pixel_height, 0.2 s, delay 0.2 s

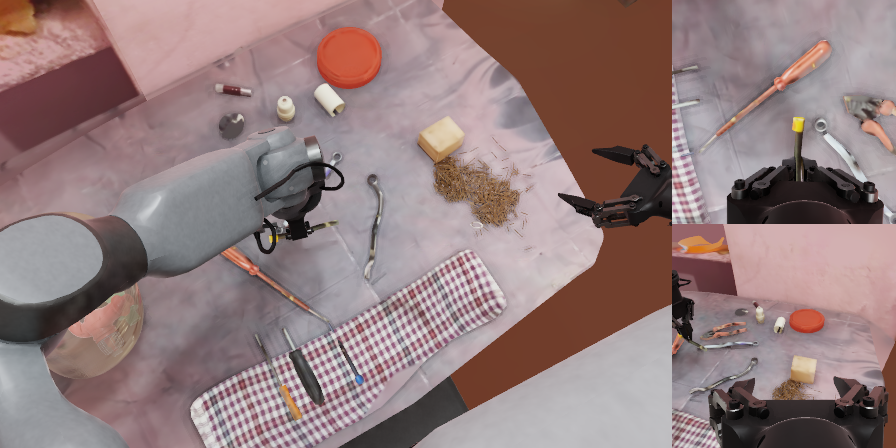R 348 853 372, -64 56 53, 64 1 77, 89. L -65 1033 344, 0 100 1, -27 -1 96, 9. Camera 1110, 0 95 33, 100 0 0

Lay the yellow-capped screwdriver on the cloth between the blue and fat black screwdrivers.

L301249077500469499491
